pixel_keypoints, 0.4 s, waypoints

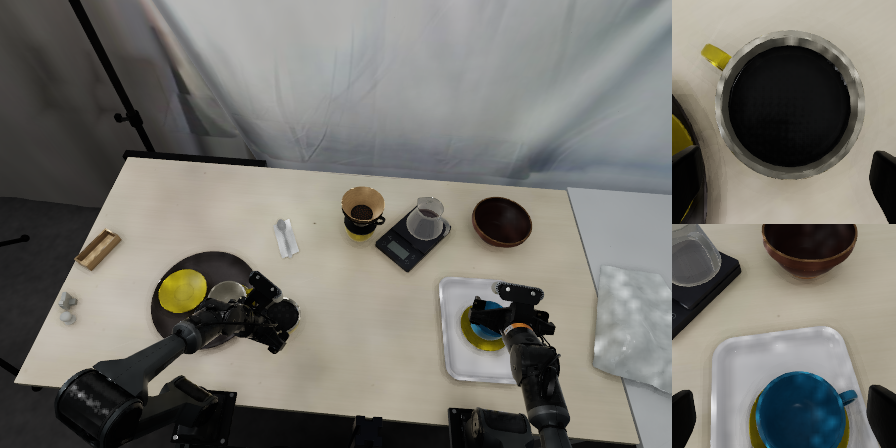R 361 179 888, 13 -22 97, 98 17 -9, 99. L -161 239 973, 25 24 94, 78 52 -35, 99. Camera 1023, 2 -56 -83

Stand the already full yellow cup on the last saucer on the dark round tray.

R681662500635615500694630500 L426637555465662549429616549
